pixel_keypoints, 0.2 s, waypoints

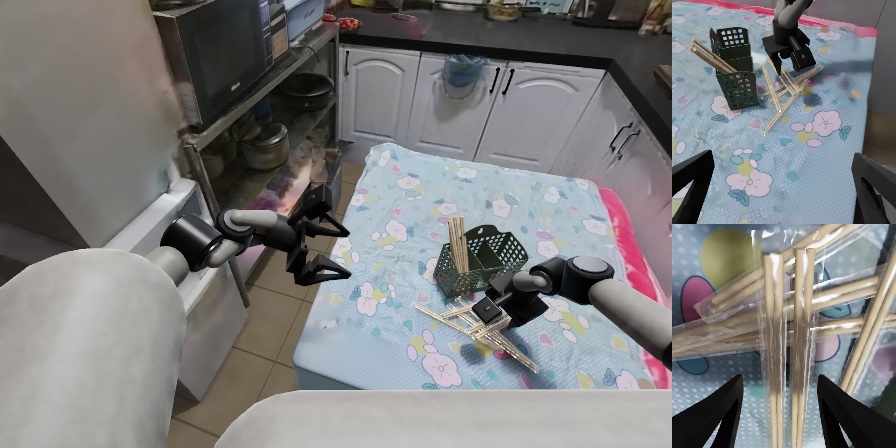R 378 210 751, 0 71 70, -45 -63 64, 47. L 13 50 578, 89 31 33, 1 72 -70, 89. Base. Camera 730, 0 -70 -71

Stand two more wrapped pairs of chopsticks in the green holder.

R686591501678657498654618504 L442511499508580500507508501 B500500500
